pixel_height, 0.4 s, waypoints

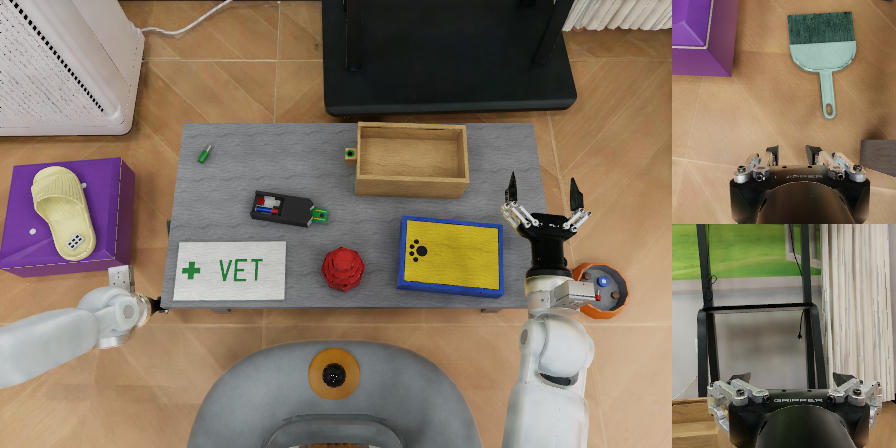R 361 751 364, 9 -1 100, 99 5 -9, 101. L -417 1137 210, -4 97 25, 99 0 15, 35. Camera 1198, 0 94 34, 100 0 0

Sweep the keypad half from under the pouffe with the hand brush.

L166295061504513499541
